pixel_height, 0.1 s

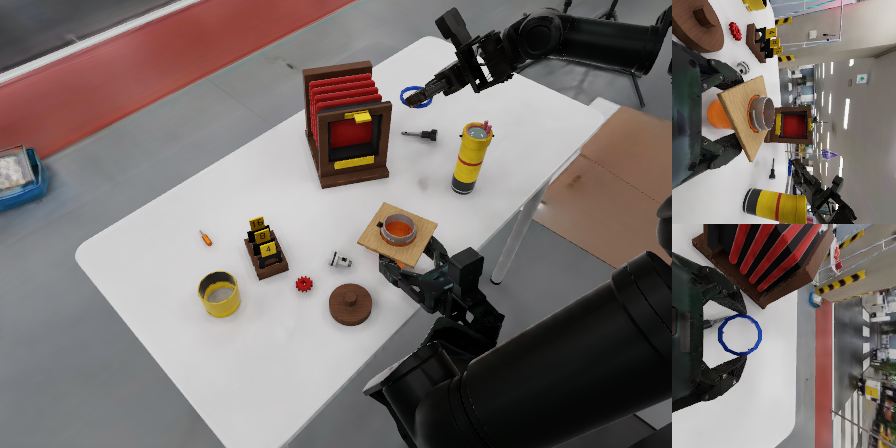R 190 705 983, -51 71 48, 69 0 73, 78. L 112 743 566, -50 13 85, 86 1 51, 62. Camera 789, 0 77 63, 100 0 0

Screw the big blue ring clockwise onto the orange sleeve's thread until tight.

R415098100501488500459 L395240046501495500458
